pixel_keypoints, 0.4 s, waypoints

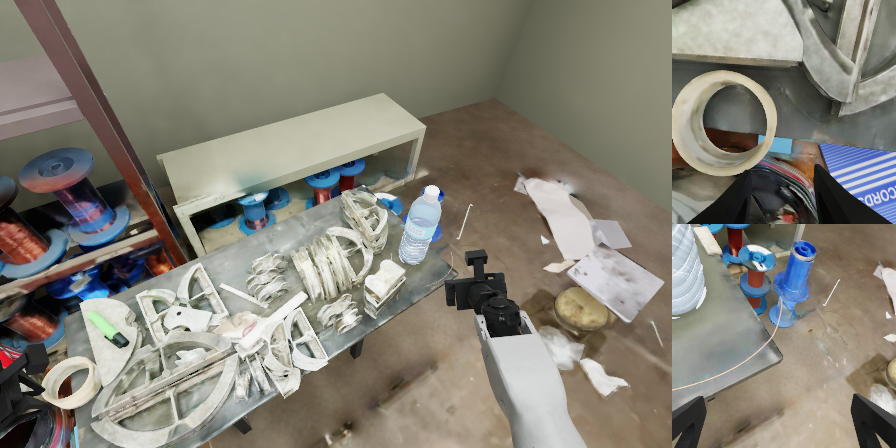R 333 143 843, 7 -21 98, 99 -14 -10, 89. L -540 322 605, 22 46 86, 66 58 -48, 38. Base. Camera 794, 2 -65 -76

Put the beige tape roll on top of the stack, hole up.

R647614500610588499650580500 L178750623244769608237736599 B500500500
